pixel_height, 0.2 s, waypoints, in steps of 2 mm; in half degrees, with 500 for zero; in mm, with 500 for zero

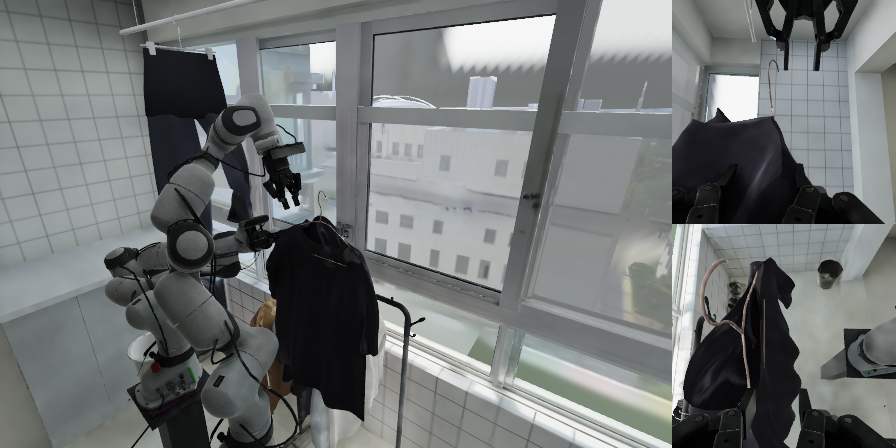R -142 326 1030, 33 91 -25, -66 3 -75, 40. L -191 476 1119, 70 -36 -62, -66 1 -75, 48. Camera 2104, 0 36 93, 100 0 0

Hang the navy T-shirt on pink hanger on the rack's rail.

R291203891502498508500 L280238816502505496461
